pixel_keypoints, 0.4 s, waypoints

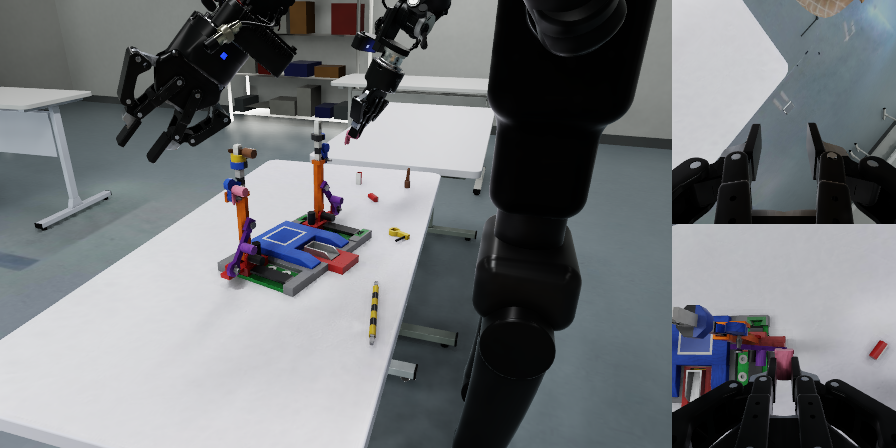R 45 -210 1105, -42 78 47, 52 -22 83, 15. L -231 -94 576, -64 75 15, -61 -39 -69, 37. Camera 470, 0 -92 -40

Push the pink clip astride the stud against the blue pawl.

R535296470510372475514371464 L366260500282361497329400502
